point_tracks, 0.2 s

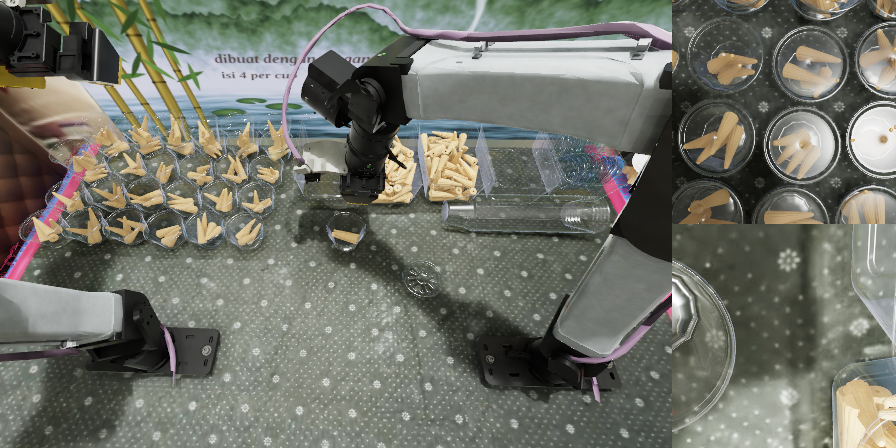R 35 -63 545, -8 34 94, 5 -94 35, 22. L -337 -186 400, 4 6 100, 100 -1 -4, 94. Camera 552, -2 -52 -85
0: (368.3, 148.5, 0.433)
1: (356.1, 198.6, 0.538)
2: (356.7, 176.9, 0.552)
10: (-45.4, 8.5, 0.280)
11: (115.9, 77.6, 0.398)
12: (29.3, 79.7, 0.402)

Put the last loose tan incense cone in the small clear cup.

0: (372.0, 133.0, 0.452)
1: (368.5, 180.2, 0.562)
2: (366.2, 159.1, 0.573)
10: (-45.6, 8.3, 0.280)
11: (115.8, 77.5, 0.398)
12: (29.1, 79.5, 0.402)
